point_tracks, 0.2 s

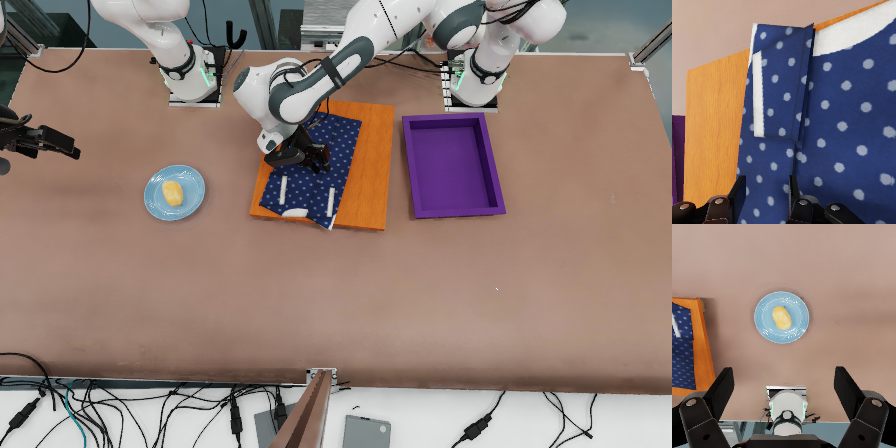R -569 -142 692, 5 19 98, -100 -4 6, 89. L -43 -170 1041, 51 50 70, -82 4 57, 40. Camera 1050, -1 -32 -95
0: (-2.8, 127.1, 0.574)
1: (83.3, 155.5, 0.688)
2: (33.1, 154.0, 0.695)
10: (299.1, 142.6, 0.958)
11: (314.4, 170.0, 1.059)
12: (329.9, 167.4, 1.024)

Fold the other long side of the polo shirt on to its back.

0: (-2.8, 127.1, 0.574)
1: (83.3, 155.5, 0.688)
2: (33.1, 153.9, 0.695)
10: (299.6, 134.2, 0.920)
11: (310.5, 162.8, 1.026)
12: (327.7, 161.2, 0.999)
